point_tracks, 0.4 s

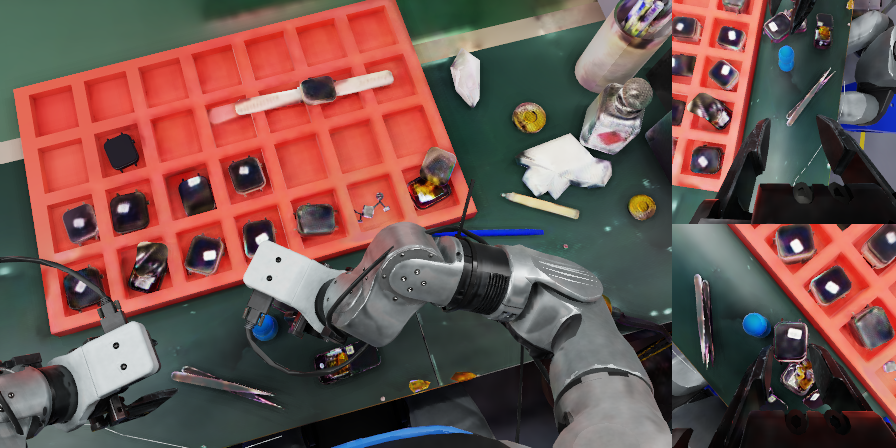R -42 85 674, -42 8 90, 42 -87 27, 36. L -184 149 614, 53 2 85, 43 86 -28, 48. Camera 716, 0 -30 -96
0: (345.1, 304.0, 0.565)
1: (288.0, 322.7, 0.666)
2: (309.6, 277.4, 0.681)
10: (47.8, 395.4, 0.512)
11: (168.8, 400.0, 0.605)
12: (146.1, 339.0, 0.624)

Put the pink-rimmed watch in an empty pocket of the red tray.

0: (351.9, 285.5, 0.562)
1: (296.0, 297.5, 0.666)
2: (317.1, 262.9, 0.678)
10: (71.9, 397.1, 0.517)
11: (189.9, 400.4, 0.609)
12: (166.6, 339.6, 0.628)
